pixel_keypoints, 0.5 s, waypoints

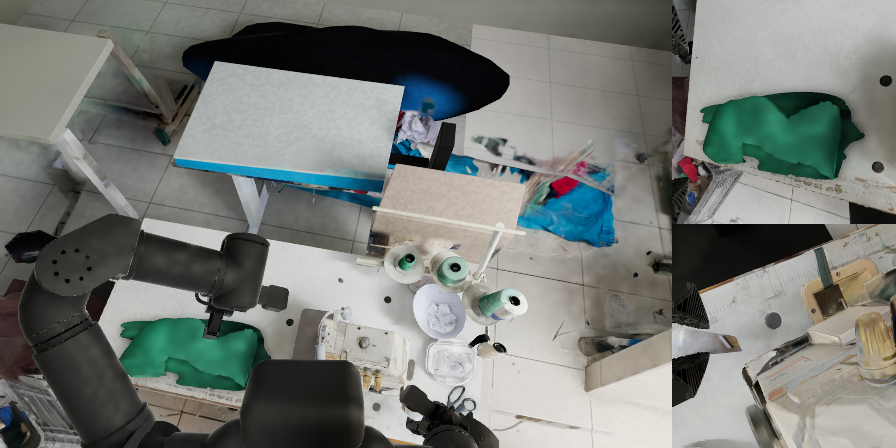R 208 513 1190, -25 27 93, 58 -73 37, 23. L -294 203 1053, -39 38 84, -8 90 -44, 95. Camera 1401, 0 -46 -89

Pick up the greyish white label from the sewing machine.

R614719394587732401591712402 L386609500372663500382593500
